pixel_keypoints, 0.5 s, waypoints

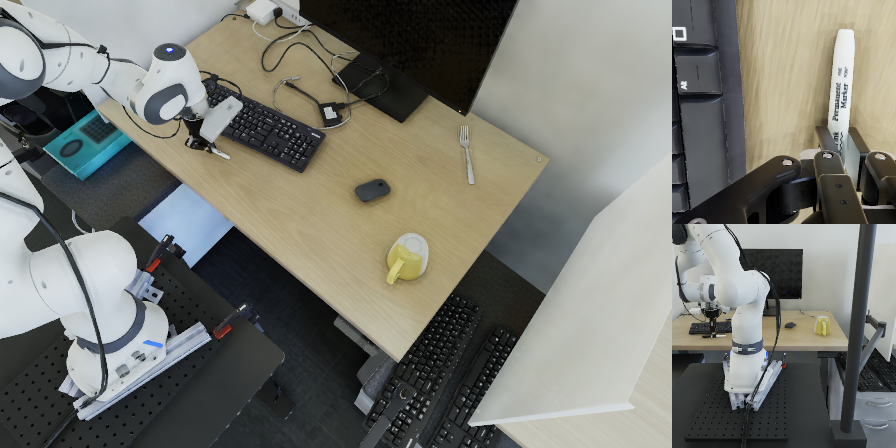R -364 -222 1247, 0 46 89, -50 77 -40, 11. Camera 1022, 0 -46 -89

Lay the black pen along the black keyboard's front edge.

R361338484380369490366392479
